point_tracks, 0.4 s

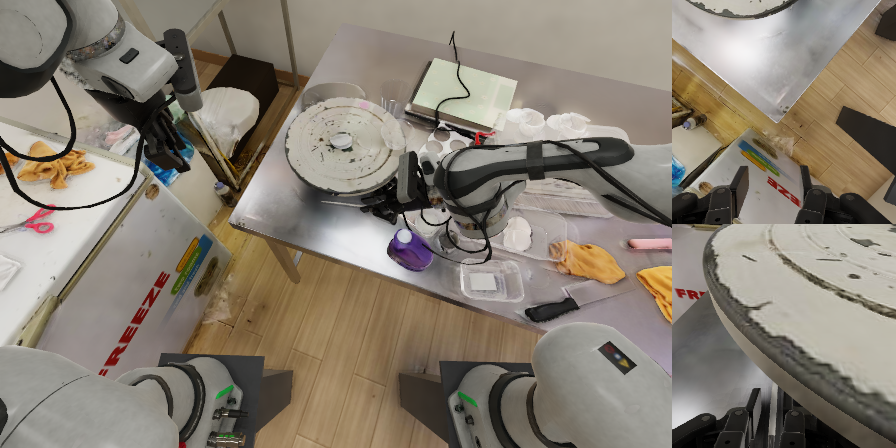R 79 -50 777, -80 14 58, 14 -90 41, 23. L -271 -118 511, 1 40 92, 33 86 -38, 47. Camera 701, -1 -42 -91
0: (408.9, 196.1, 0.707)
1: (365.2, 212.2, 0.768)
2: (366.8, 198.1, 0.786)
10: (136.7, 101.9, 0.401)
11: (182.5, 171.2, 0.498)
12: (177.5, 141.5, 0.523)

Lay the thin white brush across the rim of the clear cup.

0: (408.6, 196.2, 0.708)
1: (364.9, 212.2, 0.769)
2: (366.5, 198.0, 0.786)
10: (136.8, 102.0, 0.401)
11: (182.7, 171.2, 0.498)
12: (177.7, 141.7, 0.523)
